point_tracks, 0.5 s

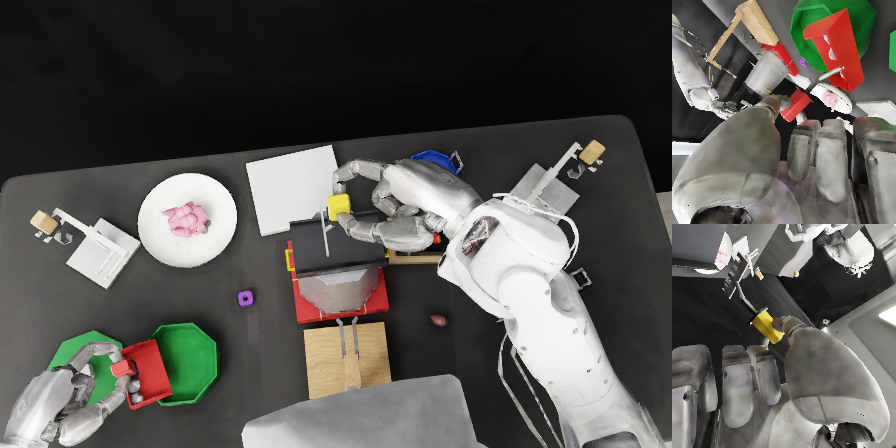R 5 -21 756, -86 19 47, 5 95 -30, 15, tips -38 -83 195, -37 -105 194, -19 -77 100, 0 -79 94, 19 -84 81. L -309 211 904, 72 -18 67, -49 -82 30, 15, tips -40 86 193, -39 109 194, -17 76 101, 2 78 95, 21 81 85. Camera 1073, 0 -32 -95
0: (432.3, 184.2, 0.700)
1: (339.1, 192.9, 0.762)
2: (340.6, 220.1, 0.751)
3: (-0.038, -0.083, 0.195)
4: (-0.037, -0.105, 0.194)
5: (-0.019, -0.077, 0.100)
6: (0.000, -0.079, 0.094)
7: (0.019, -0.084, 0.081)
10: (36.8, 400.1, 0.824)
11: (118.2, 358.5, 0.910)
12: (127.5, 380.2, 0.899)
13: (-0.040, 0.086, 0.193)
14: (-0.039, 0.109, 0.194)
15: (-0.017, 0.076, 0.101)
16: (0.002, 0.078, 0.095)
17: (0.021, 0.081, 0.085)

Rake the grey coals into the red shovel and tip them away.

0: (432.5, 184.1, 0.701)
1: (339.6, 198.5, 0.760)
2: (340.4, 214.1, 0.754)
10: (65.9, 385.0, 0.810)
11: (138.5, 356.5, 0.912)
12: (144.1, 369.0, 0.907)
